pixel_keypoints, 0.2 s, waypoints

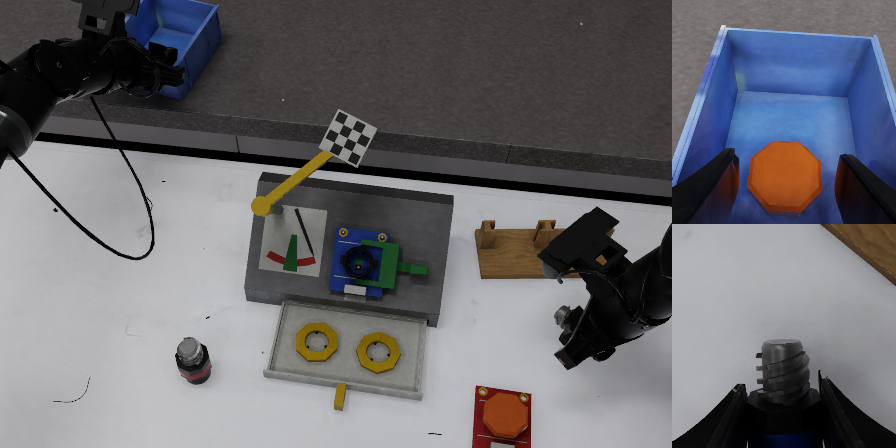R 266 115 789, -16 39 90, 77 -53 37, 34. L -233 -215 916, 28 -35 89, 95 27 -19, 50. Camera 758, 0 -58 -81

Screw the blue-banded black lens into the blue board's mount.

R808607499739661508754654490 L257254483336246487288227486
